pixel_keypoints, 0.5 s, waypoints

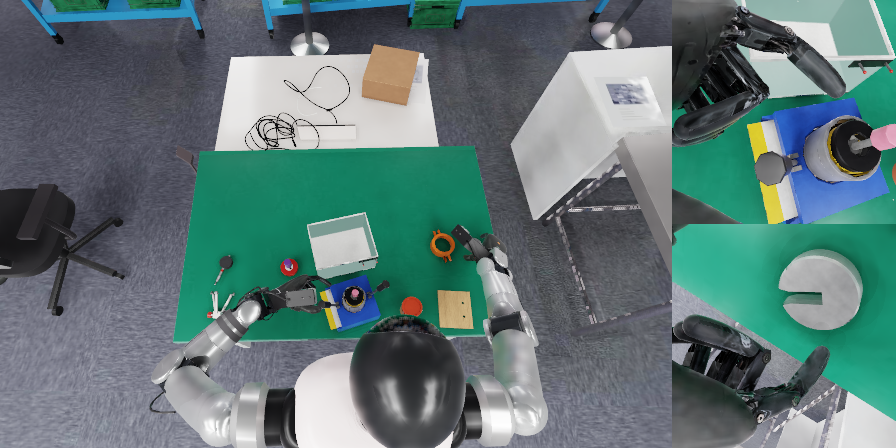R 525 85 1328, -15 27 95, 69 -67 29, 96, tips 36 90 145, 48 176 148, 30 99 79, 7 105 80, -18 110 73. L -40 212 1040, 80 57 18, -28 63 -72, 78, tips 92 -97 125, 94 -158 139, 48 -91 76, 27 -99 79, 11 -103 74. Camera 1287, -2 -42 -91

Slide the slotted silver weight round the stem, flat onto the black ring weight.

R652528515628549518640528510t500515494i499489501 L453574499481629496493587503t500499500i500501500
